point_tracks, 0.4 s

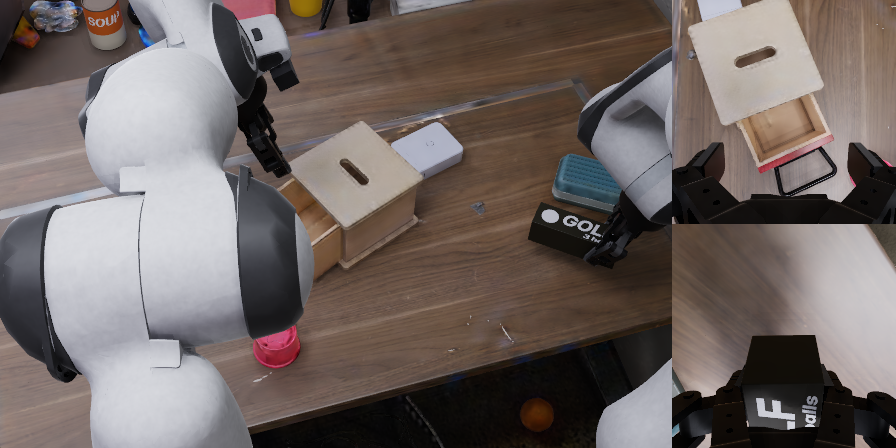R 384 30 1406, -30 47 83, -45 70 -56, 39. L -82 -104 1277, 33 49 81, 29 76 -58, 85. Camera 1212, 0 -60 -80
0: (647.4, 204.2, 1.306)
1: (606.5, 230.3, 1.422)
2: (594.3, 259.1, 1.389)
10: (236.1, 90.9, 1.180)
11: (284.1, 174.4, 1.247)
12: (264.1, 117.5, 1.307)

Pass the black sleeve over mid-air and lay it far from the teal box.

0: (636.9, 166.4, 1.250)
1: (589.8, 204.5, 1.356)
2: (585.8, 214.8, 1.345)
10: (236.1, 91.0, 1.180)
11: (284.2, 174.6, 1.246)
12: (264.0, 117.5, 1.307)
